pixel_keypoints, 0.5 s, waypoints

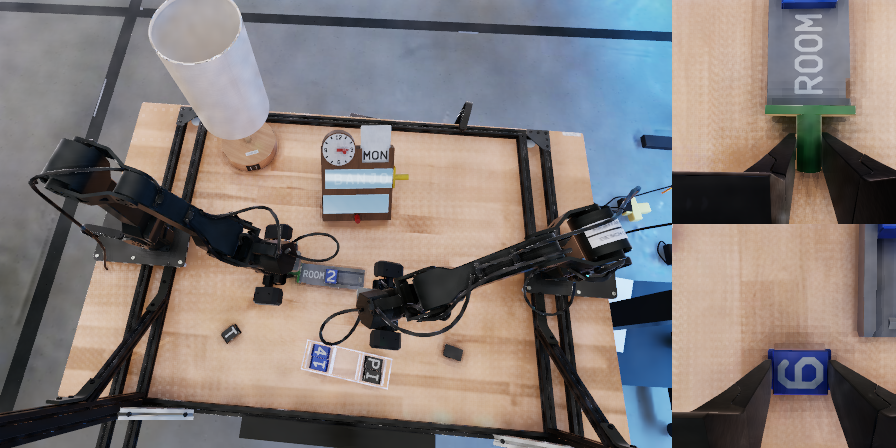R 83 188 863, -35 28 89, 9 -94 33, 31. L -110 112 904, 41 34 85, -11 94 -33, 14. Camera 905, 0 -34 -94

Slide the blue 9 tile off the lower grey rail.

R562617510535647506537604511 L425551500453577502455564497
